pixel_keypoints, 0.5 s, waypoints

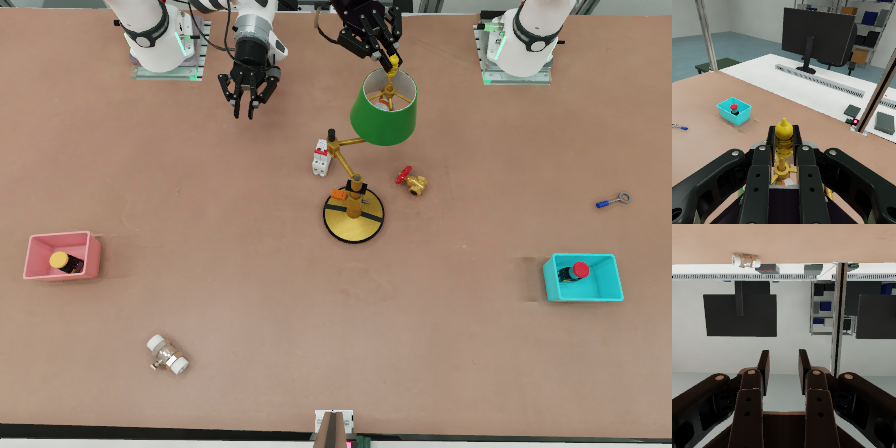R -211 -254 958, -7 97 -23, 100 7 -3, 29. L 99 -290 753, 51 86 -3, -84 49 -25, 20. Camera 1027, 0 -34 -94

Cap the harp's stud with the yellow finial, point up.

R414265500396333500420335500 L522186512551271517560266510
